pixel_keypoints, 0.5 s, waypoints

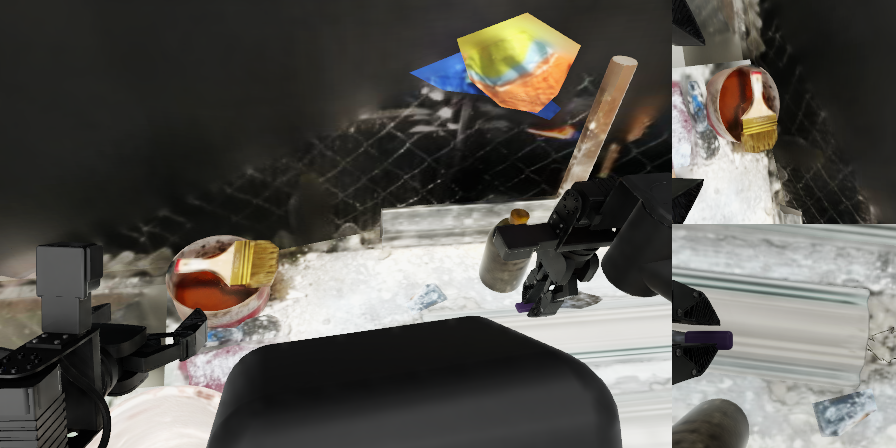R 331 134 821, -7 69 72, -17 -72 67, 18. L -220 107 607, 7 -18 98, 100 4 -7, 108. Camera 771, -4 -70 -71

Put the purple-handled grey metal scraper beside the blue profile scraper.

R590559511578632518575617503
